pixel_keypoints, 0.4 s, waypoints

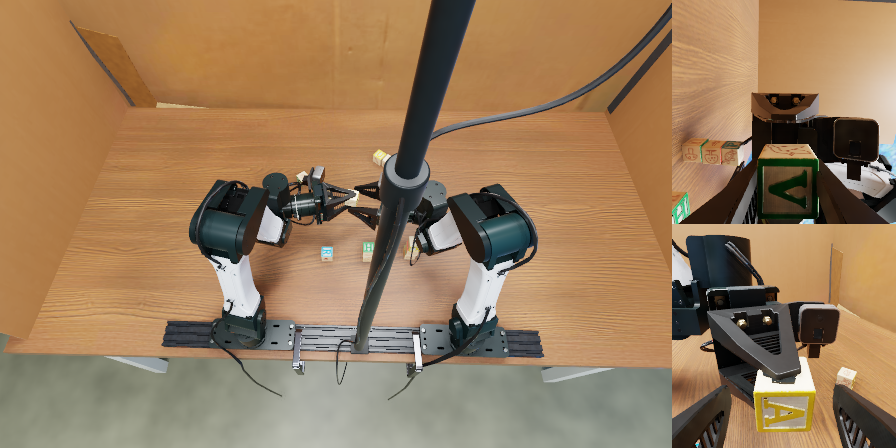R 50 -60 914, -96 -22 15, 27 -83 49, 60. L 34 -62 913, 99 -14 8, -1 -52 -85, 29. Camera 930, -1 -49 -87

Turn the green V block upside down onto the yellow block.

R567478499514484496523442500 L465472500514458514513466487
